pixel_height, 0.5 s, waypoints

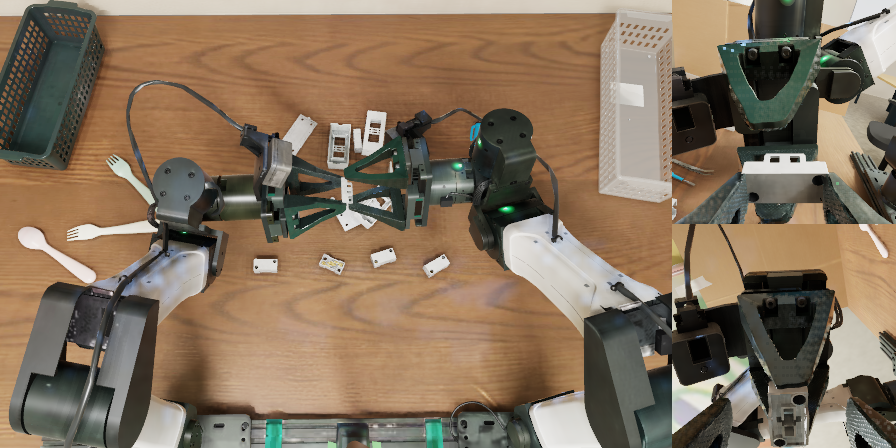R 28 650 274, -100 4 -7, 6 96 -28, 56. L 6 651 267, 100 -4 3, 2 -24 -97, 36. Camera 899, 1 94 33, 100 -1 0

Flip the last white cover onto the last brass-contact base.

R384173249504514496501 L331196237488488501495
